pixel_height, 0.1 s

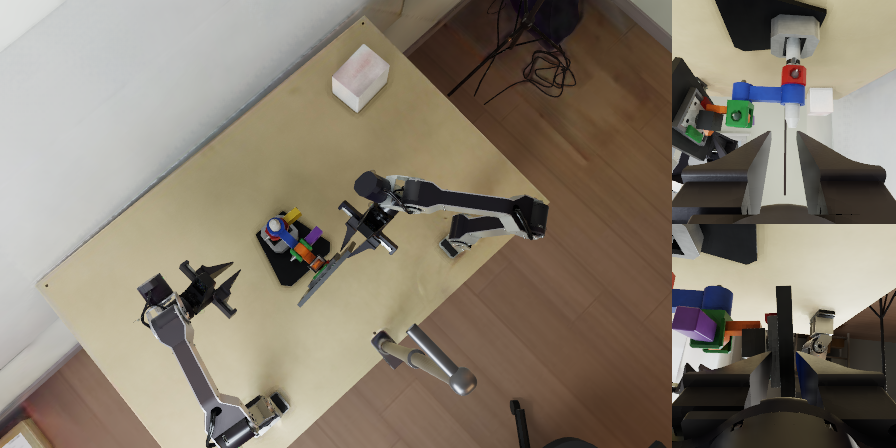R 29 1289 183, -59 53 -61, 75 8 -66, 21. L -239 1284 138, 60 51 62, -72 1 69, 23. Camera 1495, 0 98 19, 100 0 0

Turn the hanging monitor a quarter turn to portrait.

R347251213489498512501 L233269211500500500501
